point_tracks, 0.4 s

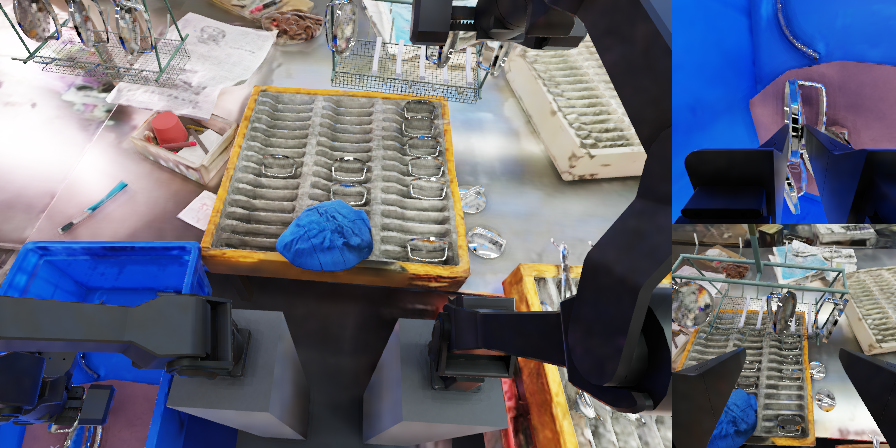R 181 -247 470, 5 -26 96, 100 5 -3, 86. L -497 331 650, -36 51 79, 93 18 31, 11. Camera 737, 1 -54 -84
0: (516.6, 2.5, 0.354)
1: (435.2, 31.0, 0.472)
2: (518.2, 33.8, 0.468)
10: (38.5, 400.7, 0.556)
11: (67.7, 409.2, 0.655)
12: (47.4, 408.8, 0.645)

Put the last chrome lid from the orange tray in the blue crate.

0: (516.6, 2.6, 0.354)
1: (435.2, 30.9, 0.471)
2: (518.2, 33.8, 0.468)
10: (34.7, 399.8, 0.547)
11: (72.6, 408.8, 0.649)
12: (35.4, 407.9, 0.632)
